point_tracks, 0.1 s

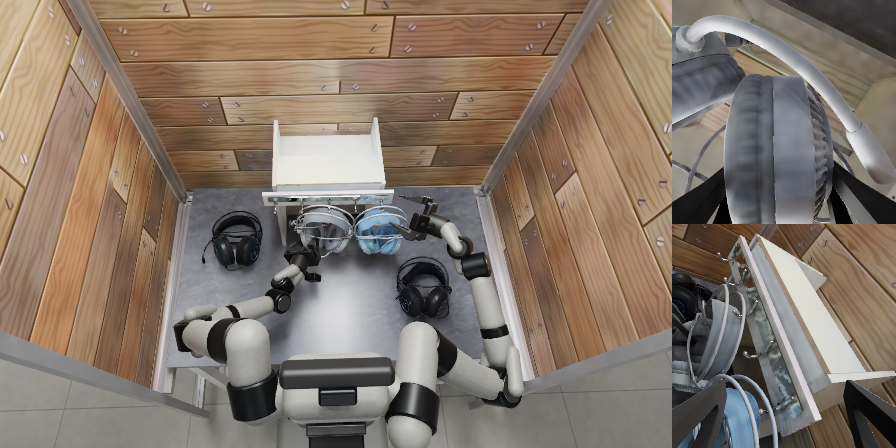R 168 -37 1113, -83 -37 42, 32 -93 -18, 74. L -88 53 1364, 26 -69 67, -88 12 46, 52. Camera 1394, 2 -48 -88
0: (439.6, 226.9, 1.063)
1: (392.2, 226.4, 1.122)
2: (404.2, 194.1, 1.105)
10: (297.8, 267.5, 1.283)
11: (300.5, 241.0, 1.380)
12: (318.8, 238.7, 1.347)

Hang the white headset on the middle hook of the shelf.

0: (439.6, 226.9, 1.063)
1: (392.1, 226.6, 1.122)
2: (404.2, 194.0, 1.105)
10: (299.5, 267.4, 1.288)
11: (307.6, 240.4, 1.376)
12: (315.5, 239.5, 1.361)
